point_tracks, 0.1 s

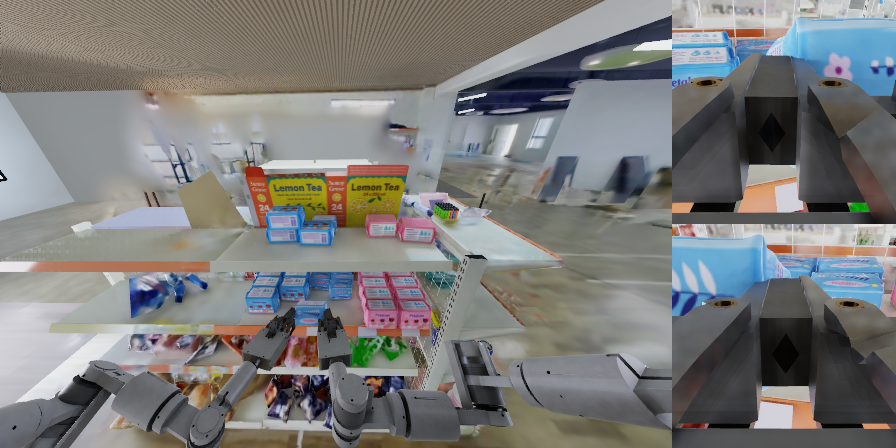R -32 336 705, -15 -18 97, 99 -4 15, 0. L -164 334 707, 28 -21 93, 96 6 -28, 0. Base. Camera 792, -1 -90 -43
0: (331.7, 338.4, 0.589)
1: (324.8, 313.9, 0.704)
2: (330.1, 313.3, 0.707)
10: (273.5, 337.7, 0.595)
11: (294.9, 313.4, 0.704)
12: (290.1, 312.4, 0.710)
base: (0.000, 0.000, 0.000)

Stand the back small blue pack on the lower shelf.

0: (331.0, 336.0, 0.595)
1: (324.9, 314.9, 0.712)
2: (330.2, 314.4, 0.715)
10: (274.5, 336.0, 0.600)
11: (295.4, 314.6, 0.712)
12: (290.7, 313.8, 0.718)
base: (0.000, 0.000, 0.001)
